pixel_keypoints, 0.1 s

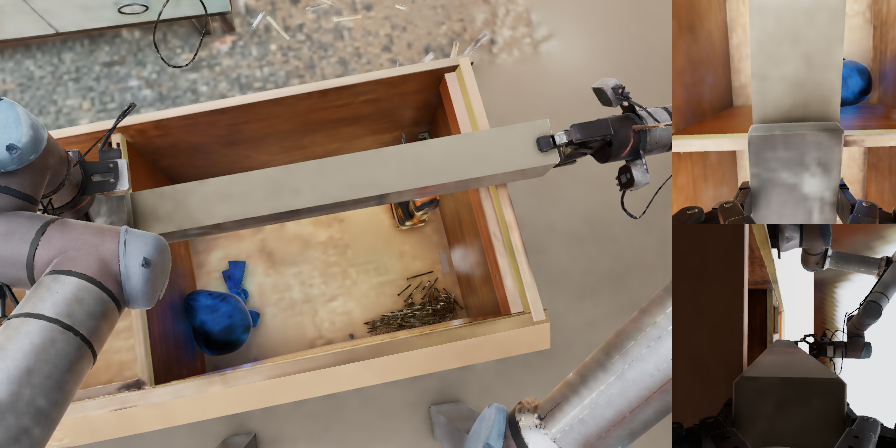R 321 -117 831, -99 17 0, -4 -22 -98, 78. L -376 -12 776, -16 24 96, 17 96 -21, 68. Camera 1229, 0 -22 -98

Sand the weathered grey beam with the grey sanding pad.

R764376500686405484701383518 L261448503292514507289451502
